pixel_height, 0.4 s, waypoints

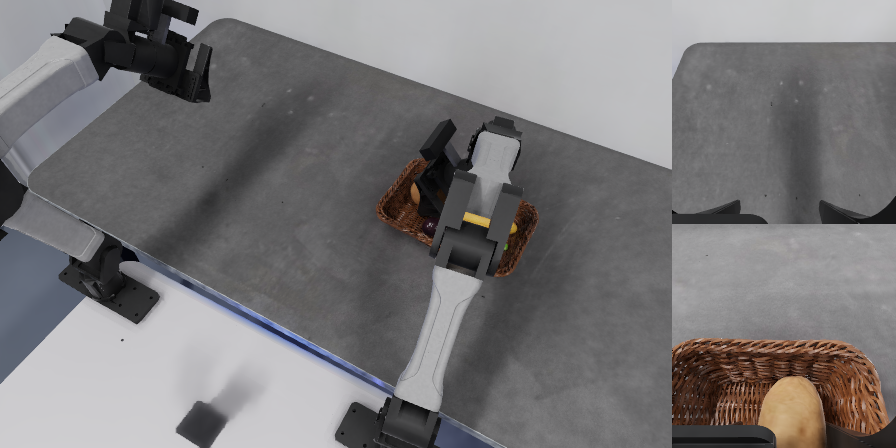R 200 857 684, -61 70 36, 53 2 85, 72. L -275 653 784, 35 67 65, 87 2 -49, 74. Camera 895, 0 81 59, 100 0 0

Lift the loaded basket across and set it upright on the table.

R456191119511501493463 L190092242500500500500
